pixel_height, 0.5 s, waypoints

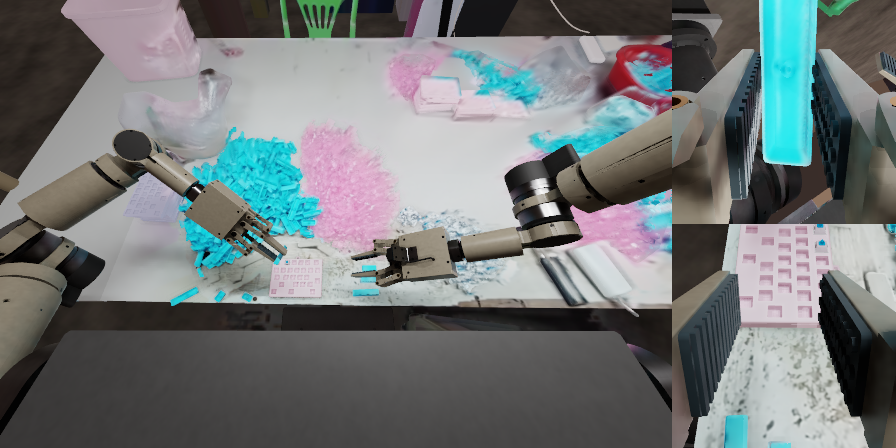R 46 481 118, -80 60 1, 0 -1 100, 29. L -129 469 144, 72 52 -46, 69 -47 55, 17. Base. Head 0 66. Camera 640, -1 91 41, 100 1 0

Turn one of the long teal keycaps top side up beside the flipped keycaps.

R352261197499500538501 L295252215458457478497 B500500500
